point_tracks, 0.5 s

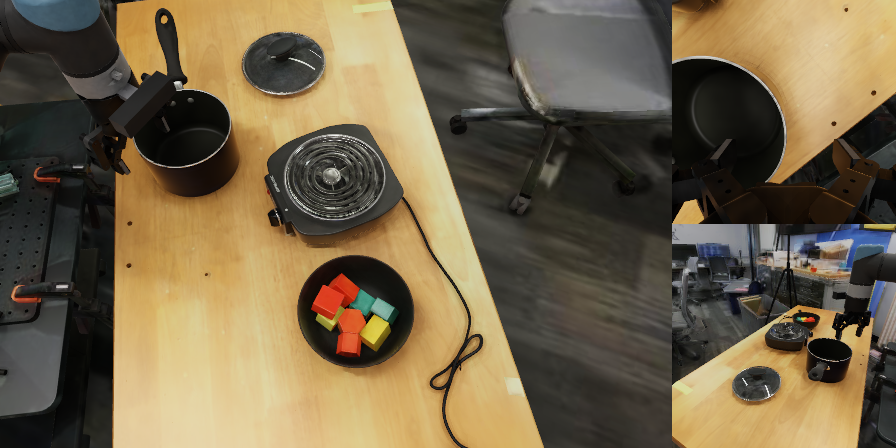R -298 -118 800, 1 45 89, -52 76 -38, 85. Camera 795, 0 -46 -89
0: (112.9, 95.8, 0.692)
1: (165.4, 124.5, 0.819)
2: (120.4, 172.5, 0.780)

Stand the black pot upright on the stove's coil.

0: (122.0, 110.8, 0.720)
1: (171.2, 136.3, 0.847)
2: (127.9, 183.2, 0.807)
